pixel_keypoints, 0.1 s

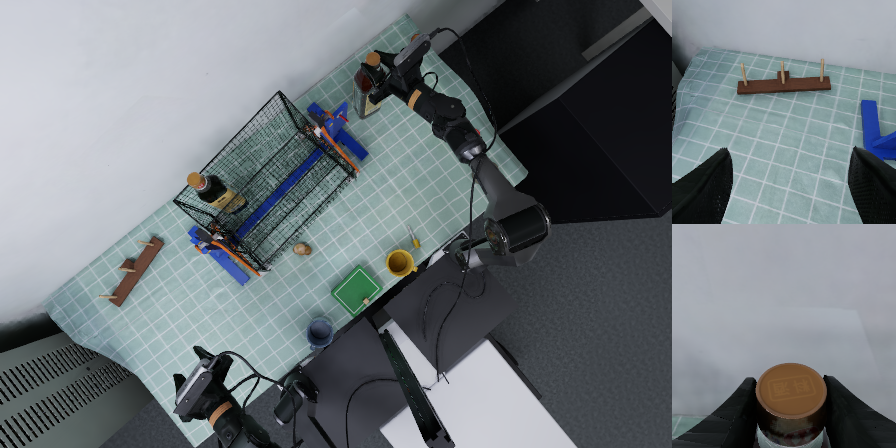R 81 -361 832, -66 -66 37, 72 -69 5, 35. L -304 293 775, -69 -43 58, 58 -81 8, 60. Camera 1085, 0 -4 -100

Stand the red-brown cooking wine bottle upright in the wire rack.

R579297462536253455542244453 L384771500366688500344732500
